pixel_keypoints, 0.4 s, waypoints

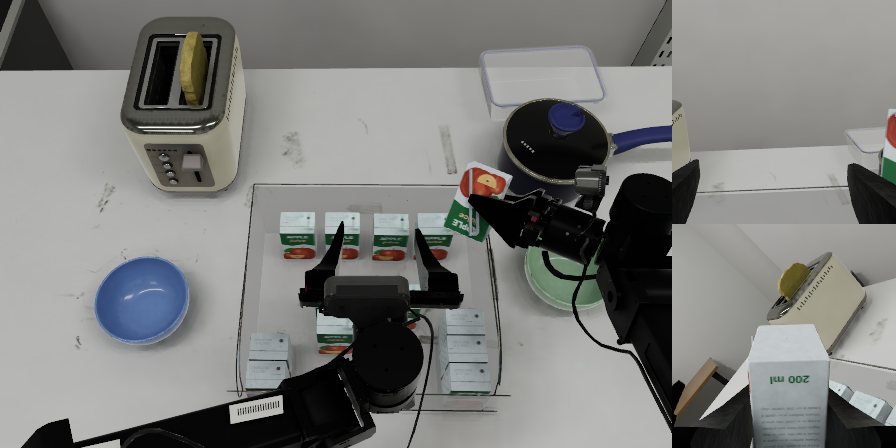R 176 -30 778, -86 -38 33, 41 -16 90, 35. L 49 15 714, 2 -86 50, 100 2 -1, 82. Camera 898, -1 -50 -87

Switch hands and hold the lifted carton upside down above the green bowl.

R682492500582450493585461485 L544671500590521500496518500
